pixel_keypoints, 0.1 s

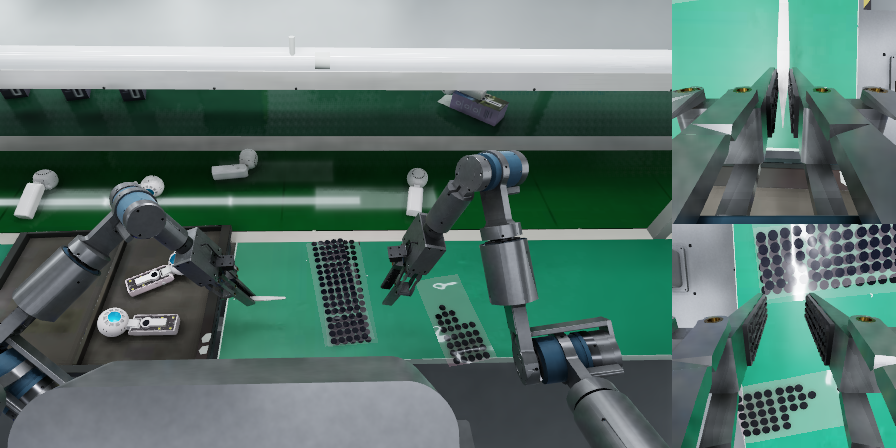R 112 147 917, -28 63 72, -2 -76 65, 31. L -198 166 959, 41 58 71, 6 75 -65, 8. Camera 940, 2 -66 -75

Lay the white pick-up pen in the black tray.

R597555489574621487571587492 L348567491383613495384601490
